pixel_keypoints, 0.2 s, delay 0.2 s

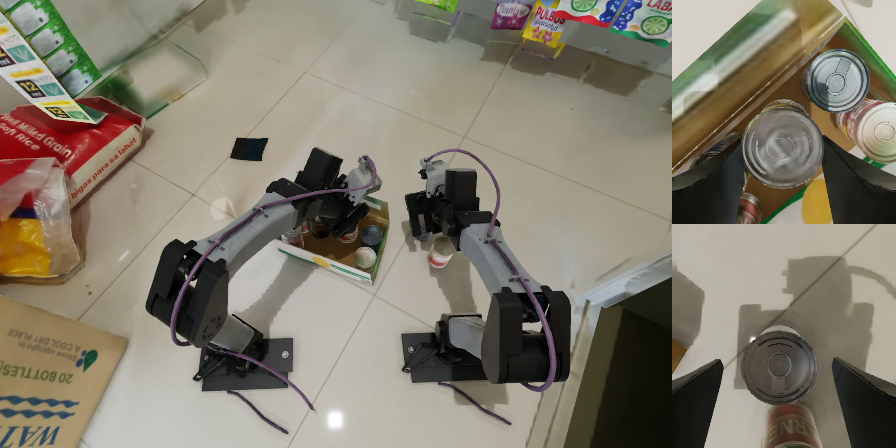R 225 -15 937, -17 -22 96, 96 -26 12, 82. L 26 -11 891, 59 8 80, 47 77 -43, 53. Camera 900, -2 -48 -88

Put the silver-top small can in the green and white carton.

R612509504569501503610484504 L480498540517519539506491532
